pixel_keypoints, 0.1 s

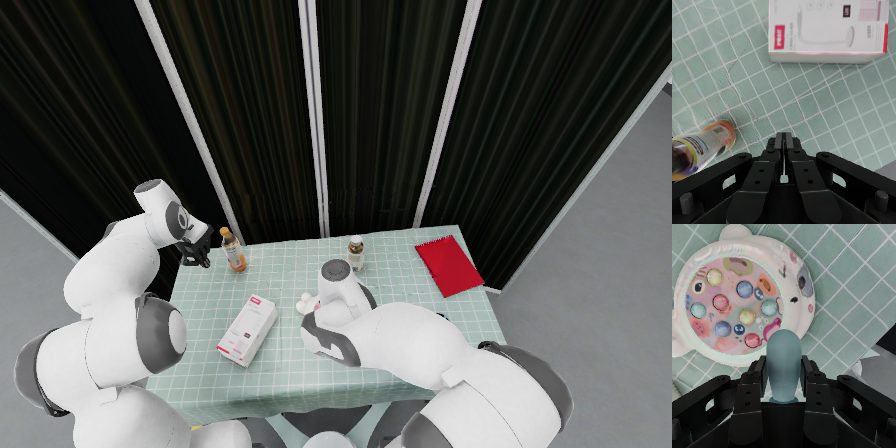R 3 311 1010, 1 63 78, 69 56 -46, 28. L -429 127 1067, 16 69 71, -40 70 -59, 1. Camera 1130, -3 -64 -77

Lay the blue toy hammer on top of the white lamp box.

R471615521472638511476644524 L352521498371559499373556493
